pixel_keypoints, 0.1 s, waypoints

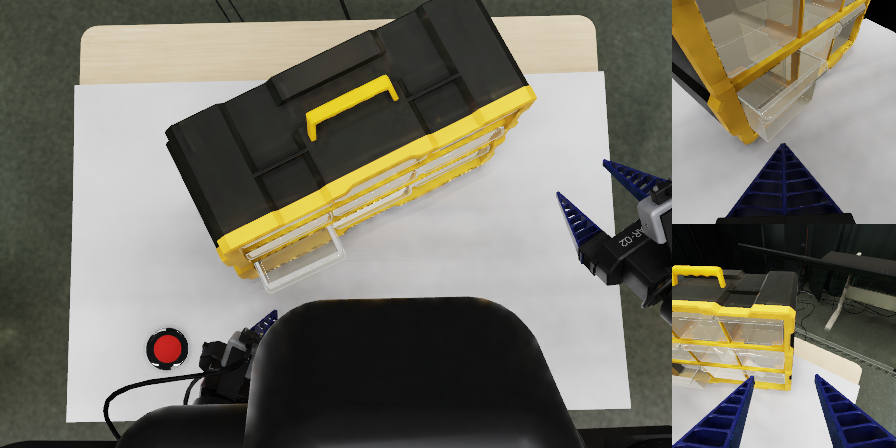R 273 -45 912, -52 -67 53, 82 -56 9, 62. L -84 123 1115, 32 -73 61, 93 36 -6, 0. Camera 1208, 0 -16 -99

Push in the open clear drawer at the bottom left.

R827553501716471500780406500 L420733523460628523447620523
